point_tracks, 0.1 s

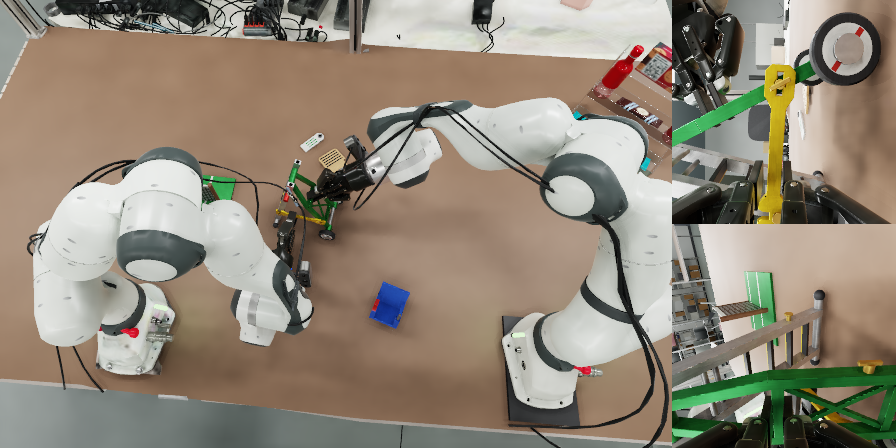R -61 -75 1150, -87 37 33, 48 44 76, 11. L -120 -16 1188, 22 -87 43, -1 44 90, 20. Camera 1162, 1 -39 -92
0: (352.6, 178.2, 1.110)
1: (310.2, 193.3, 1.138)
2: (316.2, 198.9, 1.162)
10: (280.6, 257.4, 1.136)
11: (293.2, 221.4, 1.206)
12: (292.0, 214.9, 1.170)

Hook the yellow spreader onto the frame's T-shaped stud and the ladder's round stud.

0: (352.6, 178.0, 1.110)
1: (311.2, 194.0, 1.142)
2: (315.2, 197.7, 1.158)
10: (280.2, 258.8, 1.135)
11: (292.9, 223.1, 1.207)
12: (291.7, 215.9, 1.167)
